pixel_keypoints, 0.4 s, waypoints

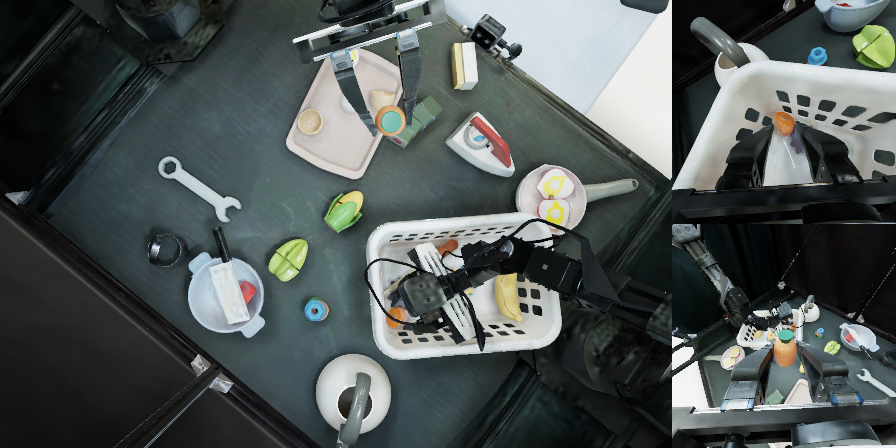R 59 -113 473, 27 91 32, -96 24 15, 29. L 110 147 708, -59 49 64, -41 -86 29, 33. Camera 757, 0 -8 -100

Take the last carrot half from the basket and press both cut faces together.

R526171500563342505545350495 L622589519558615511571654513
